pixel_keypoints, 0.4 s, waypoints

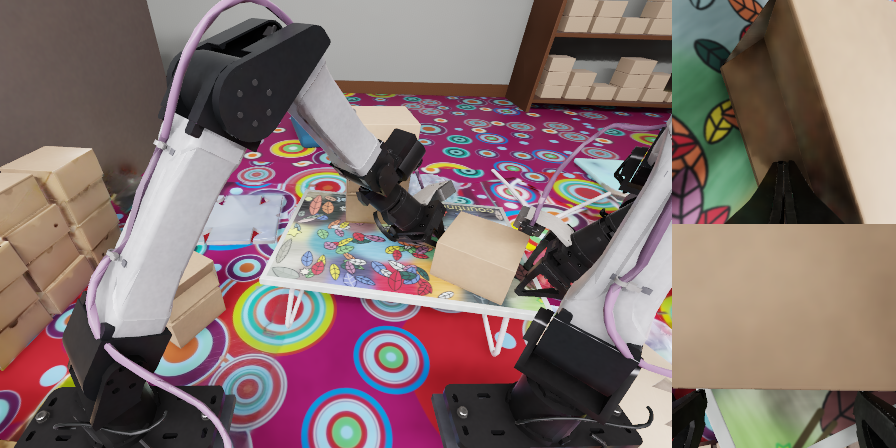R 320 88 554, -49 53 69, 58 -40 71, 74. L 200 38 623, 74 56 36, 47 -6 -88, 0. Camera 623, 2 -82 -57

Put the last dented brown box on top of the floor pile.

R767520497688597499697550503 L562471502610526498602527498
